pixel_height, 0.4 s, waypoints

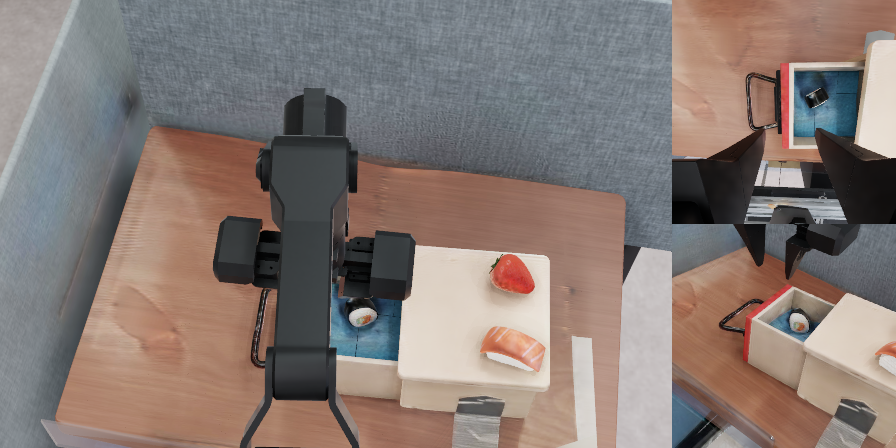R -20 953 503, 1 100 9, 99 0 -11, 45. Camera 1107, 0 86 52, 100 0 0

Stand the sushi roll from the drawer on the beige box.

R353287122474462488499
